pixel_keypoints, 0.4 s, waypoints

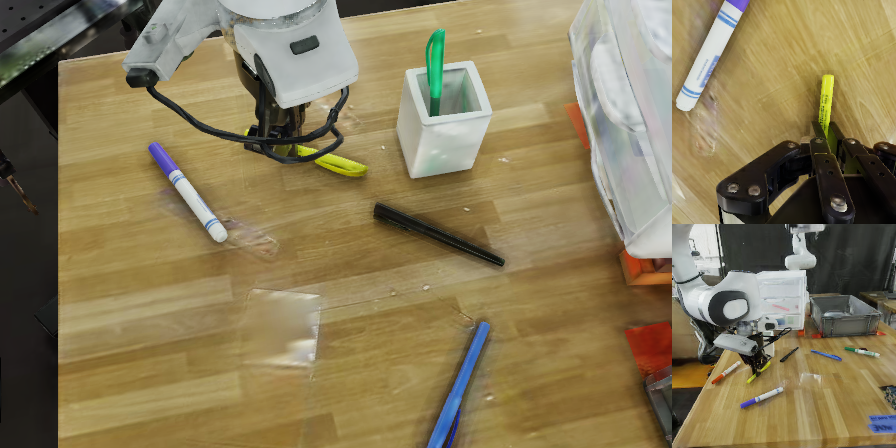R -50 -86 628, -2 43 90, 34 -84 41, 10. Camera 539, 0 -45 -89

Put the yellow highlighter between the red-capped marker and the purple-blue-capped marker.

R449262500453388503461366496
